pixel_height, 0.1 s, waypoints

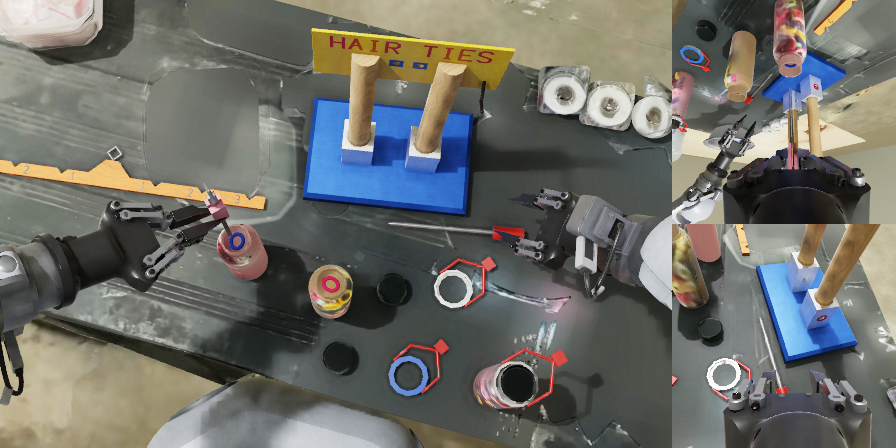R 222 1032 243, -44 82 36, 40 -18 90, 42. L -128 847 200, 74 53 42, -49 1 87, 11. Camera 1134, 0 98 22, 100 0 0

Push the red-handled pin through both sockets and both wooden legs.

R516220086490488491499 L216216287501501500489
